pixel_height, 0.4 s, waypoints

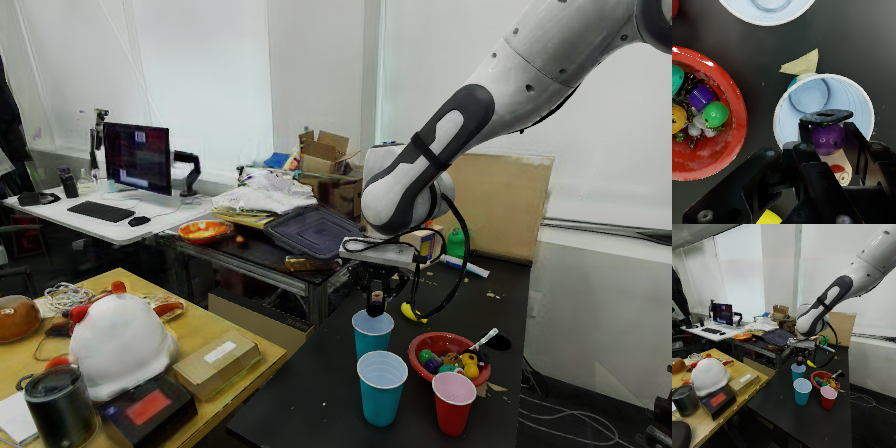R 93 445 671, -1 100 -2, -95 0 32, 28. Camera 618, 0 36 93, 100 -1 0

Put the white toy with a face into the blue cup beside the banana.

R374303169501501498472
